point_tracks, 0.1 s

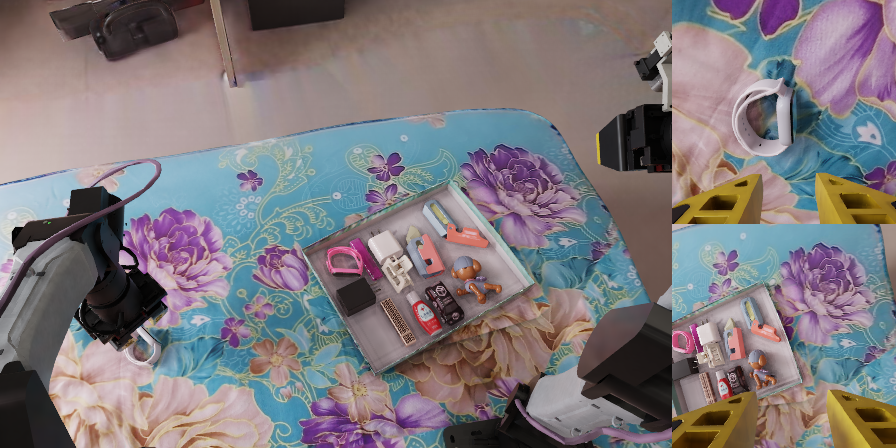R 332 -85 621, -22 3 97, 97 -4 22, 36. L -277 146 759, 0 52 85, 68 -63 38, 27. Camera 808, 0 -51 -86
0: (717.6, 129.6, 0.504)
1: (601.9, 150.7, 0.615)
2: (643.2, 150.0, 0.627)
10: (110.0, 291.9, 0.657)
11: (153.9, 315.4, 0.768)
12: (126.8, 338.6, 0.750)

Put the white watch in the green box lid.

0: (717.4, 129.6, 0.504)
1: (601.9, 150.7, 0.615)
2: (642.8, 150.0, 0.627)
10: (113.6, 294.8, 0.673)
11: (155.9, 315.5, 0.785)
12: (129.8, 338.6, 0.768)
